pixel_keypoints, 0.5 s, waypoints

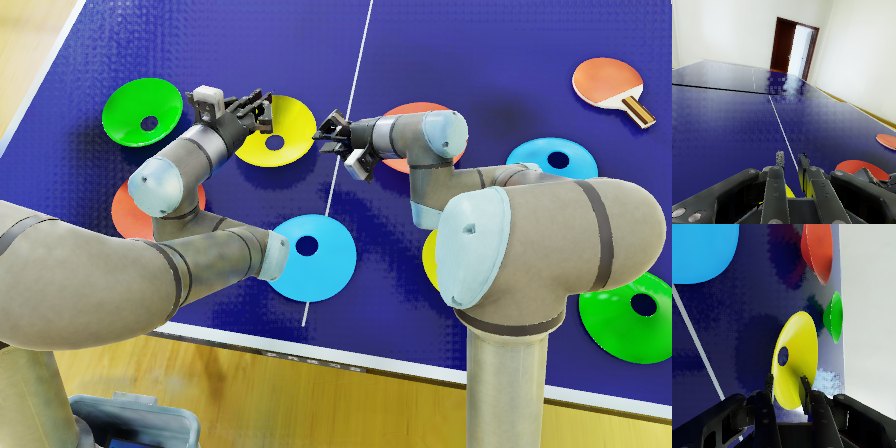R -26 -167 1142, -68 -7 73, -53 -64 -56, 30. L -134 -226 1023, 42 -59 69, 91 26 -33, 18. Camera 1023, -3 -47 -88

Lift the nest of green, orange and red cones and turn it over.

R530373499493387498482363501 L305343537345293539325293537
